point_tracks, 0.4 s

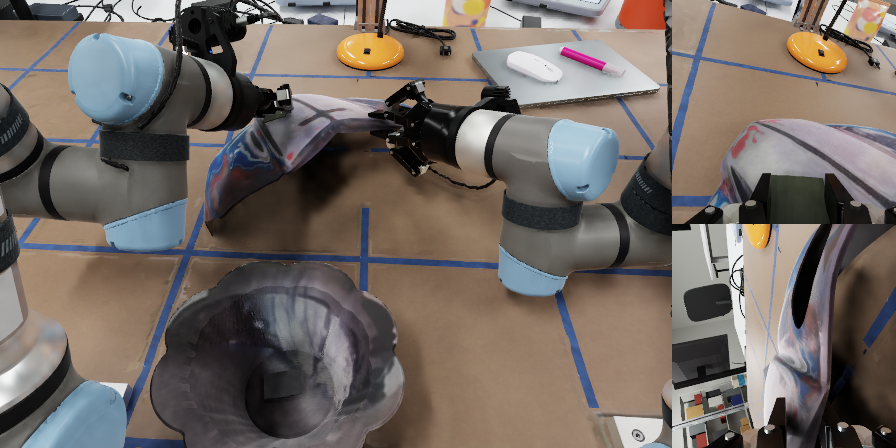R 63 -152 677, -61 -28 74, 14 88 45, 22. L -94 -175 681, 33 -17 93, 94 -8 -34, 38. Camera 481, -1 -68 -73
0: (441.2, 133.6, 0.589)
1: (377.1, 108.8, 0.668)
2: (379.7, 136.3, 0.687)
10: (230.4, 100.9, 0.569)
11: (291.1, 104.6, 0.671)
12: (257.1, 111.0, 0.691)

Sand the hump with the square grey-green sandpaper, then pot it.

0: (441.6, 134.7, 0.589)
1: (378.2, 117.5, 0.674)
2: (379.5, 130.8, 0.683)
10: (222.2, 105.7, 0.568)
11: (273.4, 110.8, 0.676)
12: (261.4, 113.1, 0.683)
